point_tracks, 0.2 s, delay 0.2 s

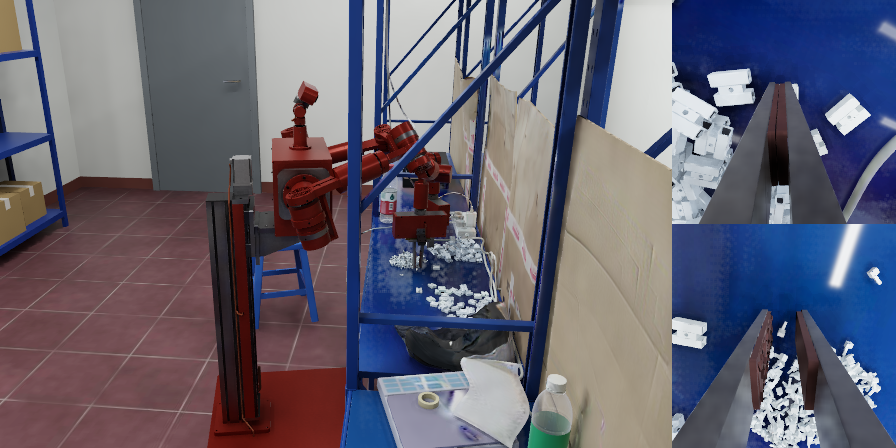R 259 126 1921, -1 94 34, -99 3 -10, 14. L 328 72 2089, 1 94 33, -33 -31 89, 0. Base. Camera 804, 0 -94 -34
0: (419.3, 228.1, 1.880)
1: (422.4, 263.2, 1.922)
2: (412.1, 263.6, 1.919)
10: (432.0, 211.9, 2.049)
11: (429.2, 243.8, 2.098)
12: (431.9, 245.7, 2.080)
base: (0.000, 0.000, 0.000)

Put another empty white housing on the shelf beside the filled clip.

0: (419.2, 228.1, 1.880)
1: (422.4, 263.1, 1.922)
2: (412.1, 263.5, 1.919)
10: (426.9, 211.4, 2.053)
11: (423.9, 243.1, 2.102)
12: (426.5, 245.1, 2.085)
base: (0.000, 0.000, 0.001)
